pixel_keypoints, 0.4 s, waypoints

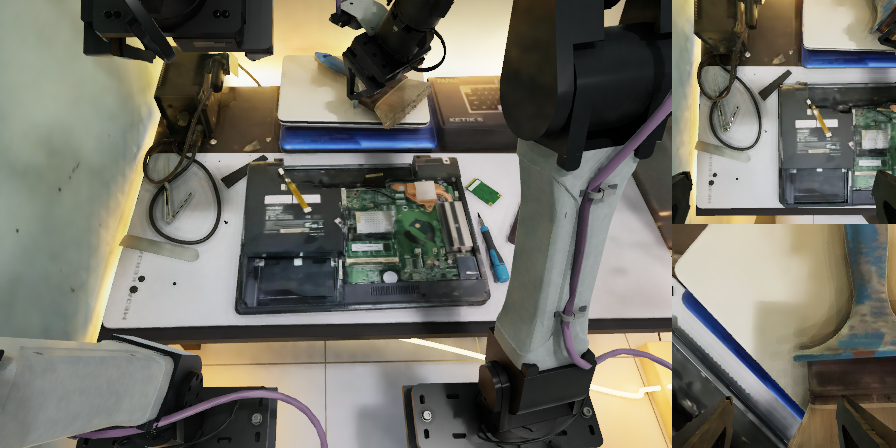R 45 -206 655, -35 33 88, 69 -54 48, 53. L -121 -157 398, -3 9 100, 100 -2 3, 90. Camera 563, 1 -54 -84

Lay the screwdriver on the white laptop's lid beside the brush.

R617241415556329452593303433 L314120500
